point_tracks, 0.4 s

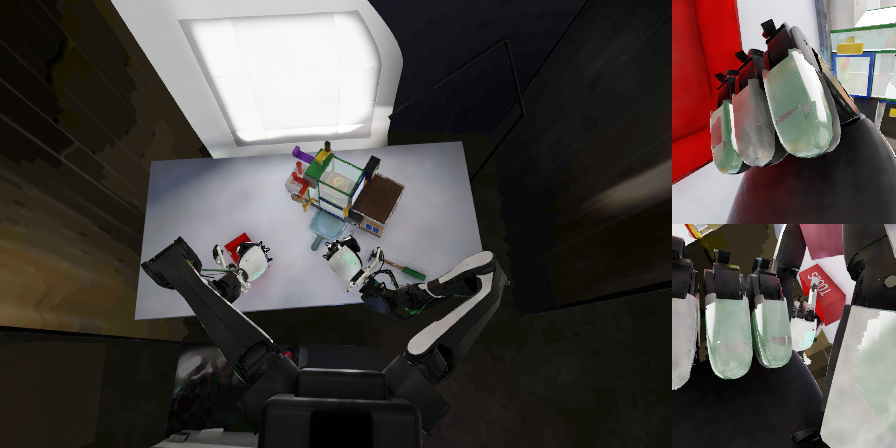R 24 77 1139, -38 -1 92, 76 57 32, 31, tips 45 104 74, 49 48 79, 24 79 11, 36 79 -5, 51 78 -21. L -309 106 1183, -26 0 97, 79 -58 21, 88, tips 16 -132 69, 18 -17 74, 16 -78 7, 32 -76 -5, 50 -74 -17. Camera 1191, 1 -35 -94
0: (359.6, 250.3, 1.028)
1: (337.5, 243.3, 1.131)
2: (349.1, 251.8, 1.147)
3: (0.045, 0.104, 0.074)
4: (0.049, 0.048, 0.079)
5: (0.024, 0.079, 0.011)
6: (0.036, 0.079, -0.005)
7: (0.051, 0.078, -0.021)
10: (245.5, 258.5, 1.067)
11: (258.5, 245.9, 1.194)
12: (231.7, 264.8, 1.171)
13: (0.016, -0.132, 0.069)
14: (0.018, -0.017, 0.074)
15: (0.016, -0.078, 0.007)
16: (0.032, -0.076, -0.005)
17: (0.050, -0.074, -0.017)

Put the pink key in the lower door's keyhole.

0: (359.6, 250.2, 1.028)
1: (341.0, 245.7, 1.135)
2: (345.6, 249.1, 1.142)
10: (245.1, 258.9, 1.053)
11: (259.2, 245.7, 1.182)
12: (229.9, 265.9, 1.156)
13: (0.016, -0.133, 0.069)
